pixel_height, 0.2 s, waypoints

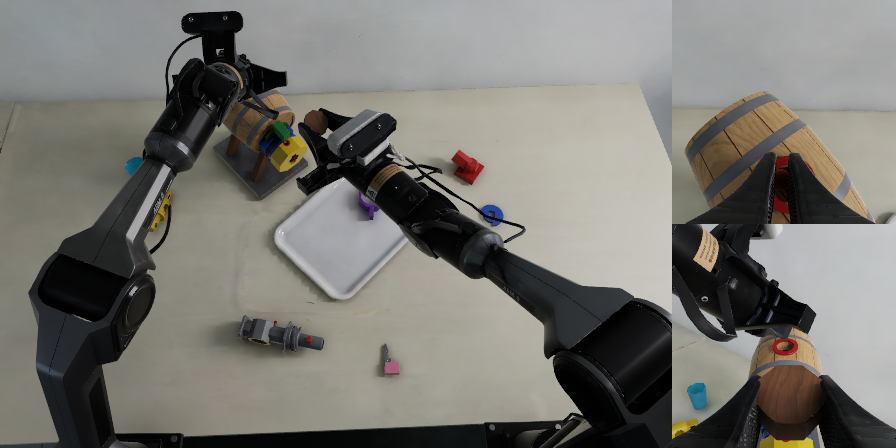R -30 560 432, -66 8 75, 75 1 66, 33. L -156 593 558, 0 66 75, 100 -1 2, 9. Camera 857, 0 90 44, 100 0 0

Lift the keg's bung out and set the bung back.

R316125297500500500487 L242074259501501500491
